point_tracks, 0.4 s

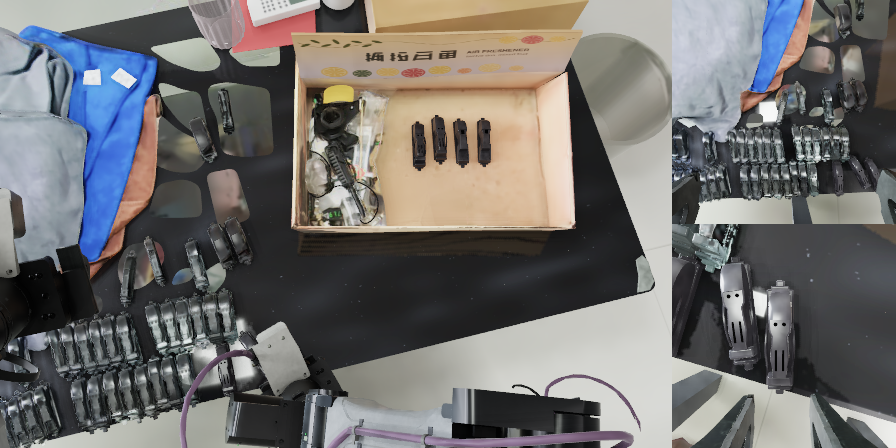R -63 216 919, -21 -11 97, 86 -50 13, 28. L -303 53 651, -9 -21 97, 98 -21 5, 90. Camera 1005, 0 -27 -96
0: (305.9, 409.1, 0.802)
1: (276.7, 385.1, 0.916)
2: (306.3, 367.0, 0.922)
10: (-17.0, 318.9, 0.534)
11: (89.5, 265.0, 0.654)
12: (-19.3, 287.9, 0.648)

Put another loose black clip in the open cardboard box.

0: (306.3, 409.4, 0.800)
1: (277.4, 385.4, 0.914)
2: (306.2, 367.6, 0.920)
10: (-17.0, 318.9, 0.534)
11: (89.5, 264.9, 0.653)
12: (-19.3, 287.9, 0.648)
